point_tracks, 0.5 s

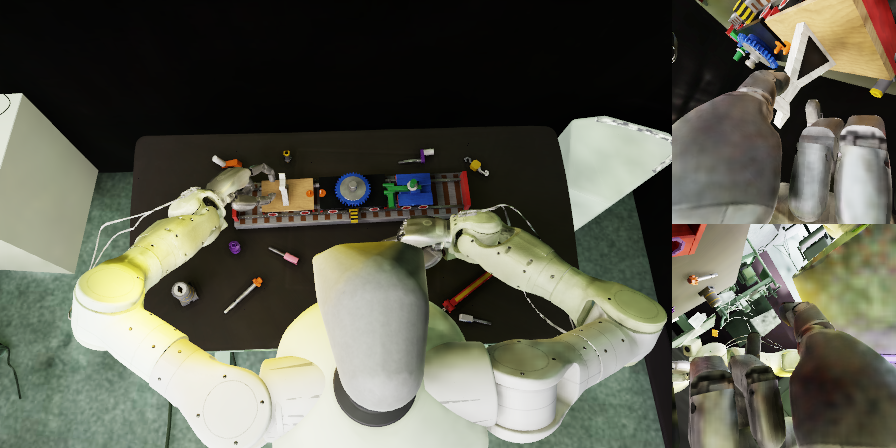R 113 98 1149, -65 70 28, 71 70 -9, 33, tips -33 -75 200, -29 -114 200, -15 -76 99, 4 -80 92, 22 -87 79. L -159 -90 1269, 77 14 62, -8 -95 31, 30, tips -35 85 195, -33 122 194, -12 79 97, 5 80 91, 24 86 80. Camera 1301, -1 -32 -95
0: (424.2, 230.4, 1.115)
1: (378.1, 259.6, 1.151)
2: (395.2, 276.3, 1.146)
3: (-0.033, -0.075, 0.200)
4: (-0.029, -0.114, 0.200)
5: (-0.015, -0.076, 0.099)
6: (0.004, -0.080, 0.092)
7: (0.022, -0.087, 0.079)
10: (227.9, 178.1, 1.194)
11: (271.2, 178.5, 1.277)
12: (272.0, 197.2, 1.261)
13: (-0.035, 0.085, 0.195)
14: (-0.033, 0.122, 0.194)
15: (-0.012, 0.079, 0.097)
16: (0.005, 0.080, 0.091)
17: (0.024, 0.086, 0.080)

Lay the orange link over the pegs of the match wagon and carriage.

0: (425.1, 229.5, 1.107)
1: (383.5, 260.4, 1.162)
2: (402.8, 274.7, 1.161)
3: (-0.033, -0.076, 0.200)
4: (-0.029, -0.113, 0.199)
5: (-0.015, -0.076, 0.100)
10: (228.0, 178.0, 1.194)
11: (271.2, 177.9, 1.277)
12: (272.0, 197.5, 1.261)
14: (-0.032, 0.122, 0.194)
